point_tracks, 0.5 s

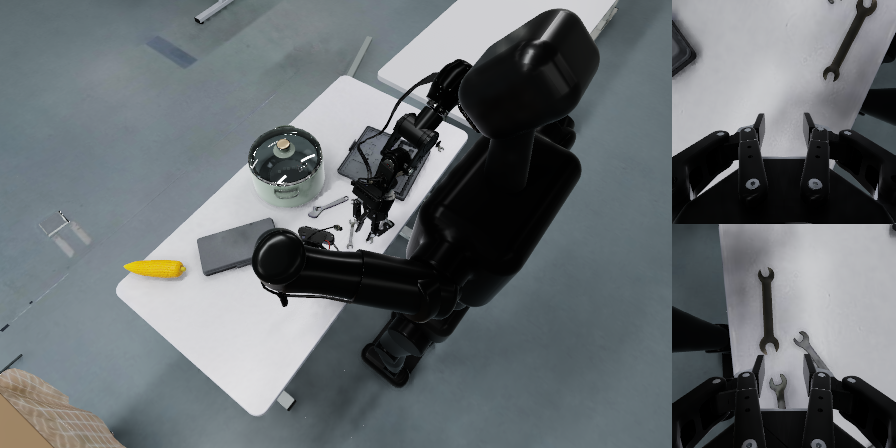R 84 27 1187, -29 72 64, -72 -60 35, 40. L -65 153 1107, 3 29 96, 96 25 -10, 43. Camera 1113, -1 -50 -86
0: (378.1, 203.2, 1.111)
1: (371.5, 239.3, 1.176)
2: (356.7, 227.1, 1.198)
10: (309.0, 270.9, 0.992)
11: (323.8, 281.6, 1.104)
12: (302.2, 275.7, 1.110)

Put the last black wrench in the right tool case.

0: (371.4, 216.6, 1.100)
1: (366.9, 252.3, 1.166)
2: (351.0, 240.4, 1.187)
10: (291.9, 283.3, 0.970)
11: (307.6, 289.6, 1.085)
12: (284.5, 287.2, 1.086)
